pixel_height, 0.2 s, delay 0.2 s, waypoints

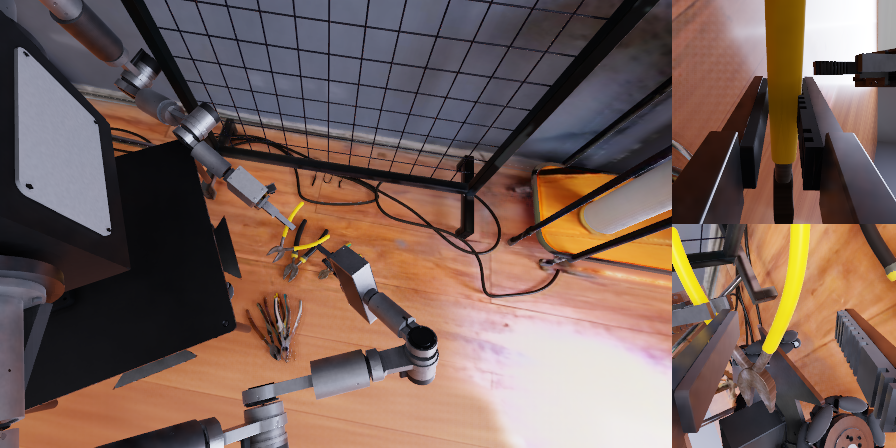R -12 720 209, -55 54 63, 29 84 -46, 42. L -97 720 285, 74 44 -51, 29 -89 -35, 12. Camera 991, 2 93 37, 100 -3 0

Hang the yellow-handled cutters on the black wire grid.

R324254294516484479501 L289221290480494505488
